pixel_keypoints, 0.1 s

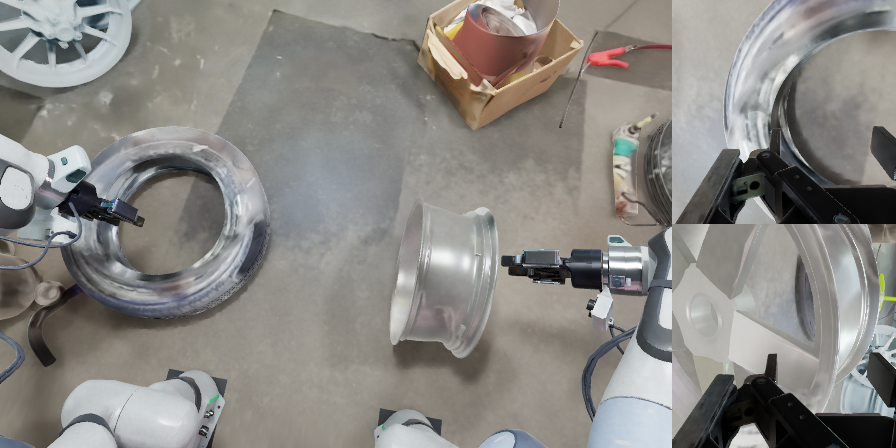R 357 88 803, -82 2 57, -54 -36 -76, 71. L -468 -5 871, 34 36 87, -93 -4 37, 71. Camera 1161, 0 -31 -95

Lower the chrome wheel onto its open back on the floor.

R724573512663576511654559512 L247464500281496498309498501
